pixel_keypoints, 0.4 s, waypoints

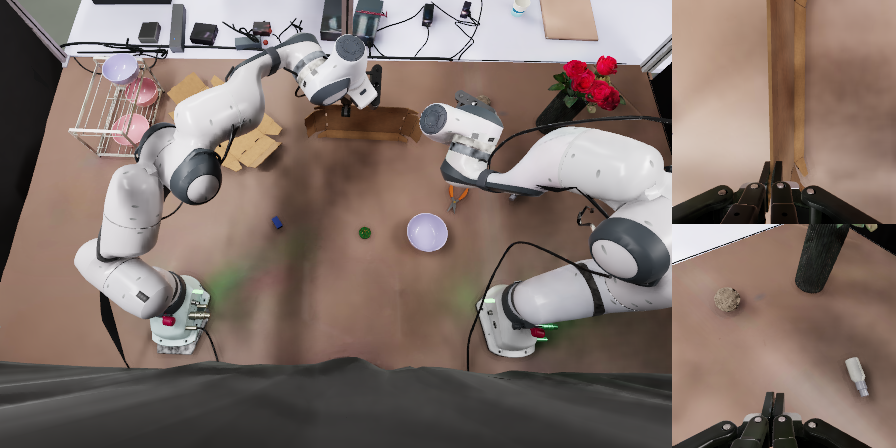R 415 -265 1120, 56 -7 83, 68 61 -41, 3. L 34 -387 1193, 0 7 100, -7 100 -7, 4. Camera 1219, -1 -32 -95

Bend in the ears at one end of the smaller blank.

R623364500630368502638376498 L512303530512322528513316526
